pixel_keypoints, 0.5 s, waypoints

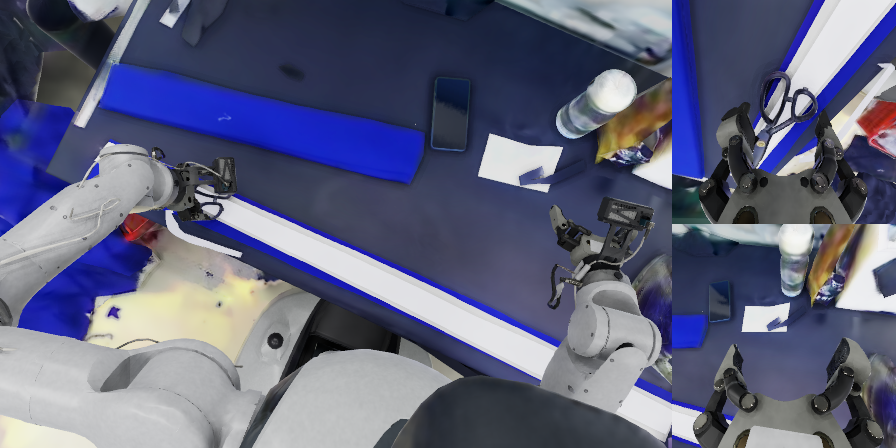R 450 -18 848, 19 -75 64, 97 23 -1, 121. L -278 -58 1000, 24 4 97, 12 99 -8, 83. Camera 1033, 0 -7 -100

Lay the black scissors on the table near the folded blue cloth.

L335421499368446502368423497
